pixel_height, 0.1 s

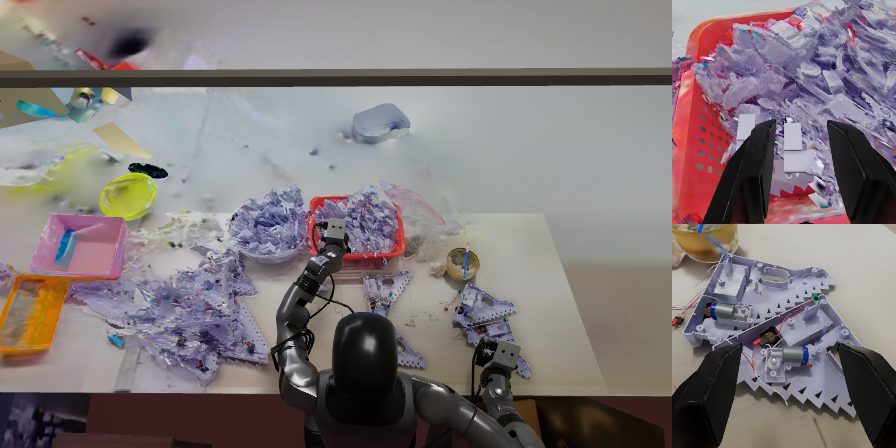R 418 1015 263, 31 46 83, 94 -1 -34, 58. L 1 974 587, 13 54 83, 99 0 -16, 31. Camera 1102, -1 84 54, 100 1 0

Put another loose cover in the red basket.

R495344087500500500502 L339234128500500500501
